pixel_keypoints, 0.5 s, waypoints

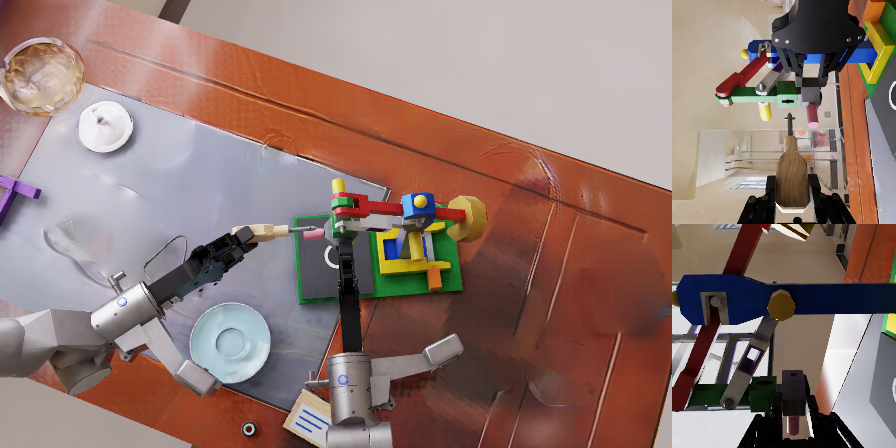R 13 38 998, -7 -95 30, 0 31 95, 22. L -119 21 975, 82 -54 16, 2 31 95, 30. Camera 1093, 0 -31 -95

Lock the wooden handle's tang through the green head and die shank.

R516673494510535502509544488 L332600501412529494409517508
